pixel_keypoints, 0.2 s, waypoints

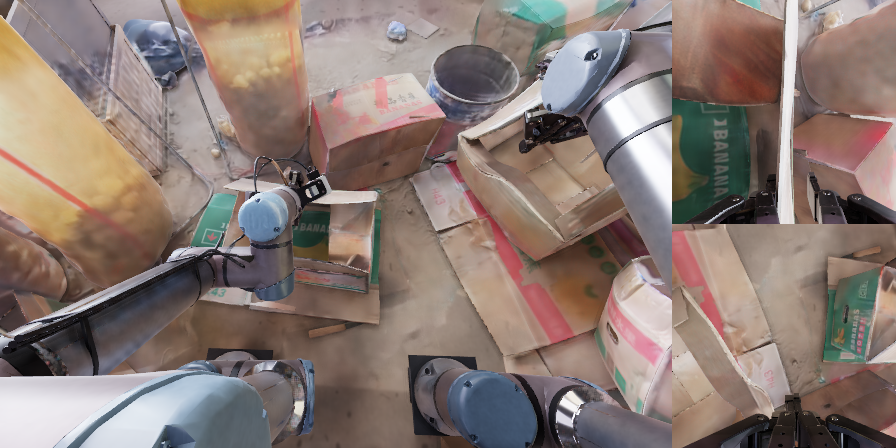R 384 -159 554, -13 28 95, -99 -11 -10, 0. L -94 -80 742, 9 -23 97, 9 -97 -24, 30. Camera 945, -1 -42 -91

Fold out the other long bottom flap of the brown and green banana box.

R747321501692384500685382501 L454465497466449502465461493
